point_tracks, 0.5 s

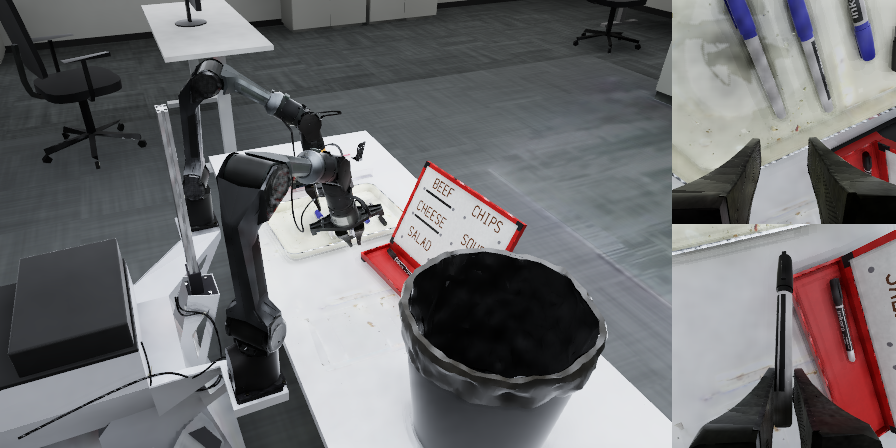R 40 35 1220, 24 64 73, 96 -29 -6, 13. L -25 -53 1423, 21 90 38, 98 -19 -7, 35. Camera 840, -1 -83 -55
0: (341.2, 203.8, 1.132)
1: (346.6, 241.4, 1.221)
2: (360.4, 237.3, 1.219)
10: (316.6, 160.4, 1.377)
11: (336.9, 201.6, 1.421)
12: (316.4, 205.7, 1.424)

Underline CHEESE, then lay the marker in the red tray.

0: (367.6, 211.8, 1.173)
1: (378.7, 253.2, 1.244)
2: (388.8, 245.8, 1.250)
10: (318.5, 160.5, 1.447)
11: (329.1, 197.5, 1.520)
12: (310.1, 201.2, 1.504)
